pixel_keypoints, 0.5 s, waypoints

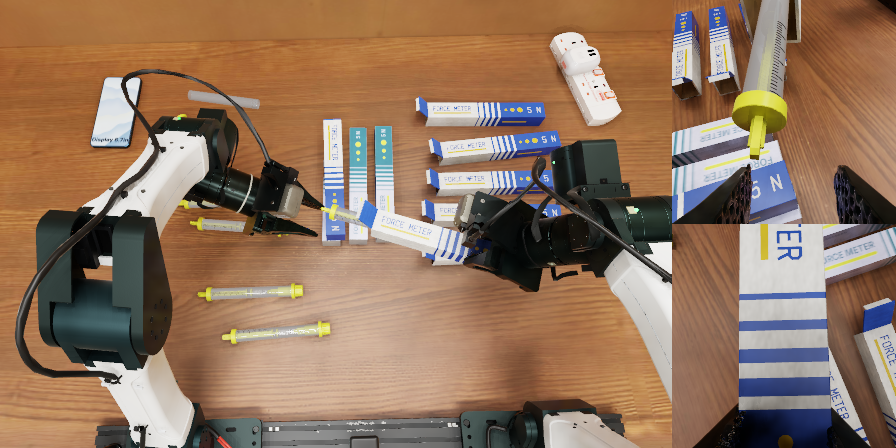R 197 39 663, -46 15 88, 31 -90 31, 32. L -37 -8 717, 88 33 35, -26 94 -23, 39. Camera 801, -1 -34 -94

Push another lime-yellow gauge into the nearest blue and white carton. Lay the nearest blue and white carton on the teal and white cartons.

R713527500636565501644519499 L403443493476507489485454482
